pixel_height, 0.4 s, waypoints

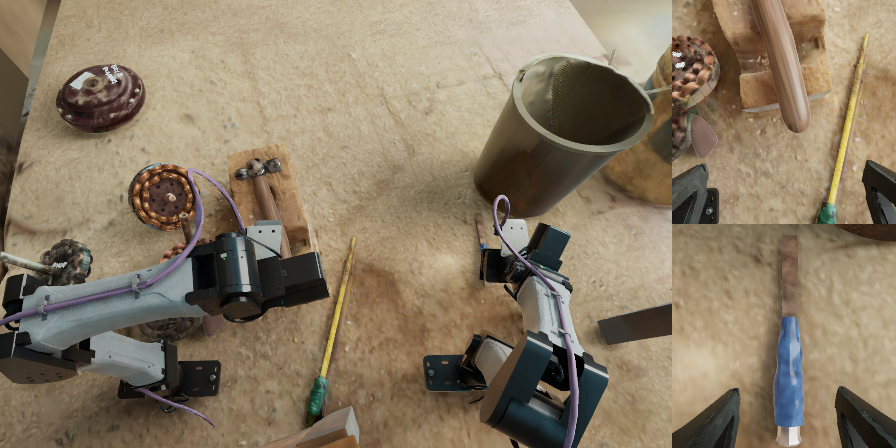R 356 826 362, 2 82 58, 100 0 -4, 55. L -117 641 246, -3 88 47, 100 1 4, 89. Camera 904, 0 88 48, 100 1 0

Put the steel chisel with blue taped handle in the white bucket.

R494261068502499501501 L270278263500500500501
